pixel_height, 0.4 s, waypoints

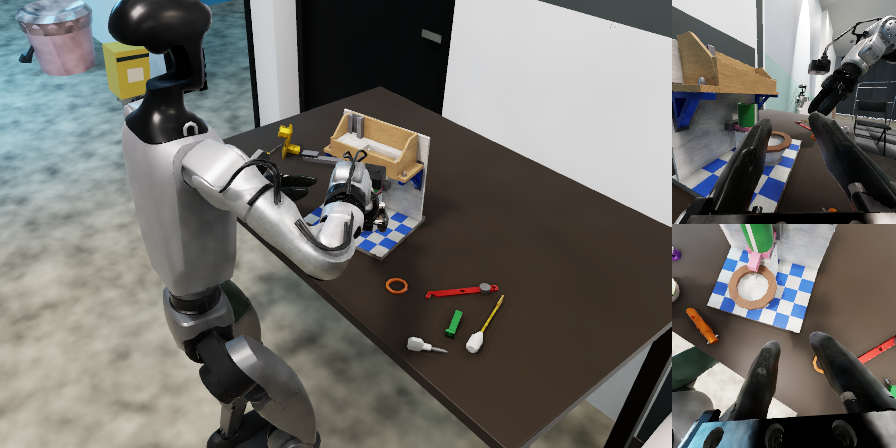R 65 679 896, 20 82 53, 97 -9 -22, 34. L -58 667 1016, 91 -32 -27, -31 -8 -95, 40. Camera 783, 0 60 80, 100 0 0

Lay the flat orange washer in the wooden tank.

R405260077470501519499 L307186116500500500501
